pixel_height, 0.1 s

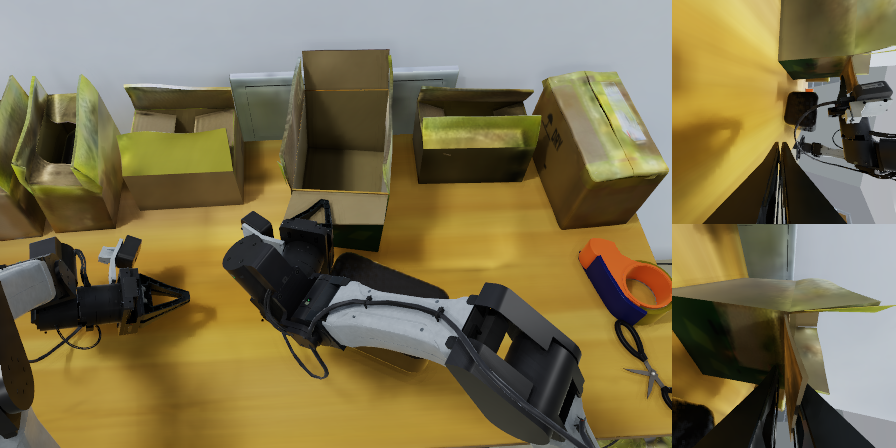R -21 711 459, 26 19 95, -3 -98 20, 15. L -239 798 358, 89 37 27, 37 -93 5, 5. Camera 880, 0 85 52, 100 0 0

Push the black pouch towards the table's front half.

R321213164498499499522 L180297082500500500501
